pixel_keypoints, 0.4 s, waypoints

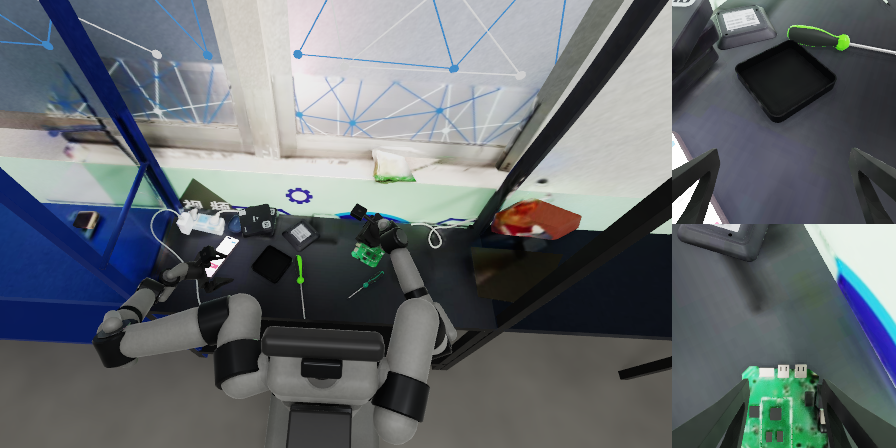R 91 34 1296, -48 16 86, 52 -74 43, 49. L -360 146 1230, 77 1 64, 38 80 -47, 89. Camera 1221, 2 -52 -85

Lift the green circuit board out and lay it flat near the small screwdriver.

R547509488521531485532505490 L355570500395589498388544502
